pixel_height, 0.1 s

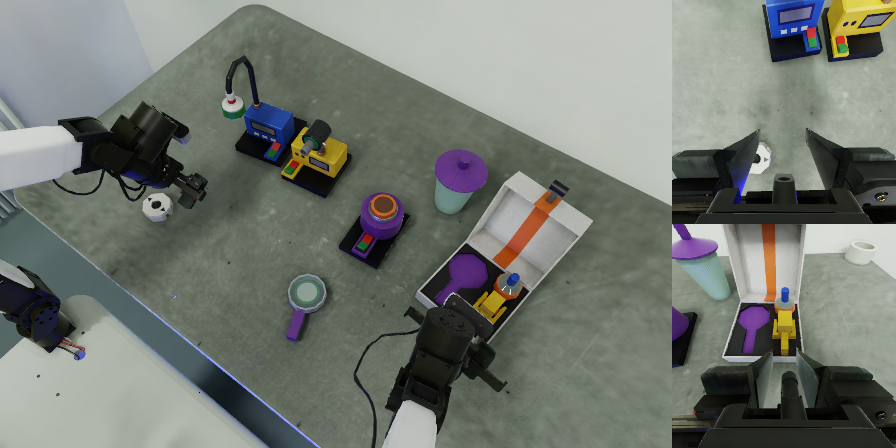R 213 750 238, 53 64 55, 72 0 -70, 30. L -277 746 514, 21 91 36, 82 3 -56, 64. Camera 821, 0 87 50, 100 0 0

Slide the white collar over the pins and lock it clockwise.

R469330070500500500501 L156196055465507522508
